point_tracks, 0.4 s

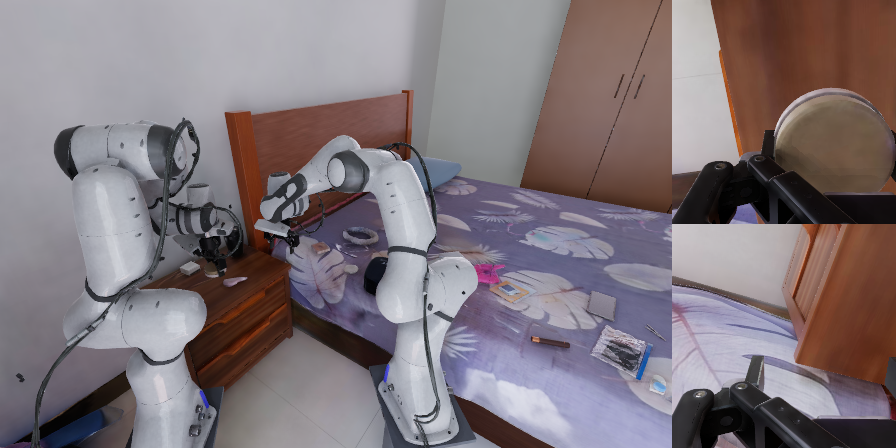R -227 112 1315, -6 86 51, -94 -22 26, 89. L -453 176 1184, -1 88 48, -72 -34 60, 76. Camera 794, 0 -89 -45
0: (281.0, 226.3, 1.253)
1: (293.7, 253.8, 1.301)
2: (270.5, 247.5, 1.329)
10: (210.3, 243.7, 1.127)
11: (210.0, 265.3, 1.213)
12: (222.5, 276.3, 1.155)

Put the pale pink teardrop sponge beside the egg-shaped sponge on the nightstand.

0: (307.3, 216.0, 1.338)
1: (315.8, 245.1, 1.359)
2: (300.1, 235.8, 1.427)
10: (242.5, 233.2, 1.237)
11: (242.9, 256.2, 1.309)
12: (250.1, 261.4, 1.274)
